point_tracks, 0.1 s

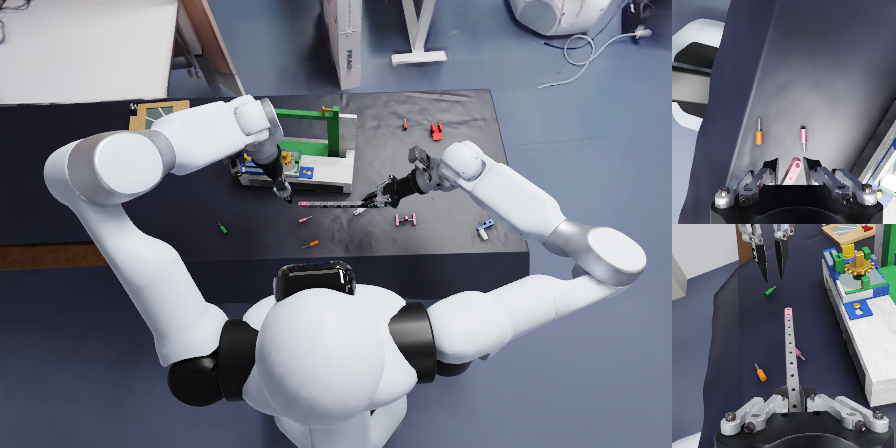R 72 -55 1099, -75 28 60, 14 -82 55, 12. L -129 -71 1084, 19 49 85, -35 -78 52, 26. Camera 1167, -1 -34 -94
0: (398.9, 189.5, 1.027)
1: (361.5, 208.5, 1.090)
2: (362.7, 199.3, 1.107)
10: (274.6, 171.4, 0.981)
11: (286.2, 191.6, 1.096)
12: (291.1, 204.3, 1.071)

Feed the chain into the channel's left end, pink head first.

0: (389.2, 187.5, 1.031)
1: (353.0, 206.8, 1.094)
2: (353.4, 201.0, 1.105)
10: (275.3, 169.5, 0.984)
11: (286.8, 191.4, 1.097)
12: (290.9, 204.1, 1.071)
